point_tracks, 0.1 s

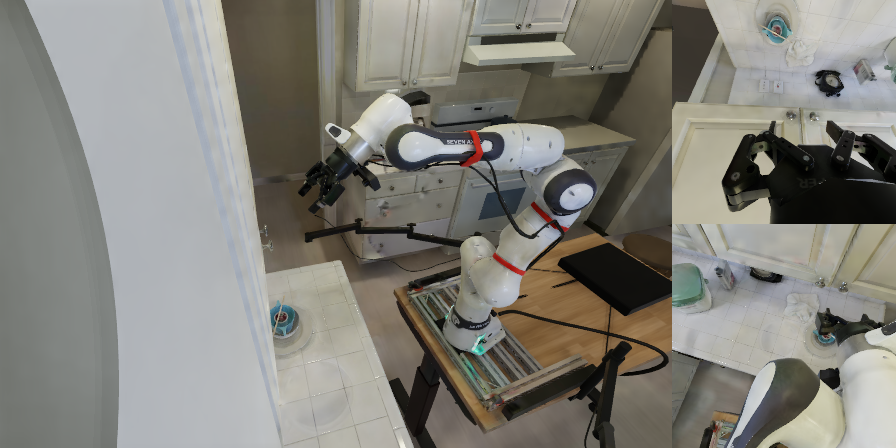R -81 -55 840, -69 70 18, 37 55 -75, 88. Camera 1043, 0 -80 -60
0: (336.4, 169.2, 0.818)
1: (299.0, 193.1, 0.880)
2: (311.3, 214.0, 0.800)

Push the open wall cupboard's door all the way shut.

0: (337.6, 170.0, 0.819)
1: (300.0, 193.2, 0.882)
2: (311.8, 214.4, 0.802)
